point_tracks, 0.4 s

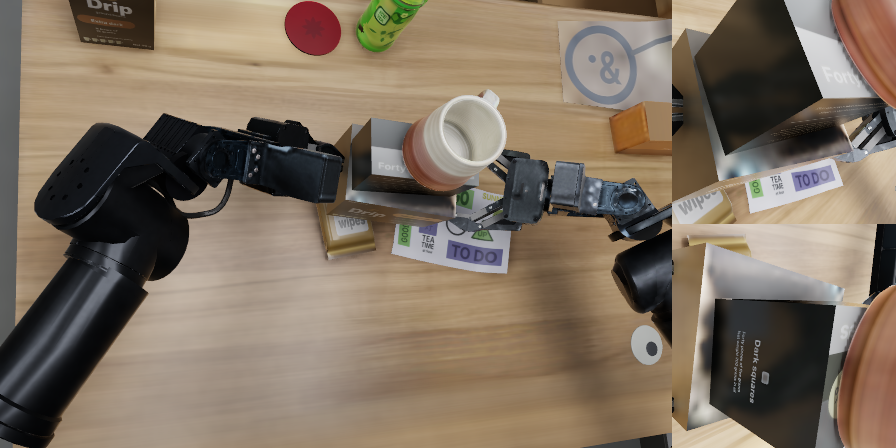R 155 -52 745, -92 -13 37, 15 -99 2, 74. L -8 -79 694, 63 -3 77, -19 96 20, 4. Camera 762, 29 -18 -94
0: (544.2, 195.2, 0.701)
1: (445.4, 219.7, 0.744)
2: (455.2, 151.4, 0.746)
10: (258.6, 155.4, 0.601)
11: (327.5, 171.0, 0.696)
12: (331.2, 152.4, 0.692)

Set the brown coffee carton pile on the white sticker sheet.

0: (576.9, 209.6, 0.705)
1: (476.2, 230.6, 0.747)
2: (487.4, 163.7, 0.749)
10: (310.7, 166.9, 0.612)
11: (374.1, 183.2, 0.704)
12: (378.5, 165.7, 0.699)
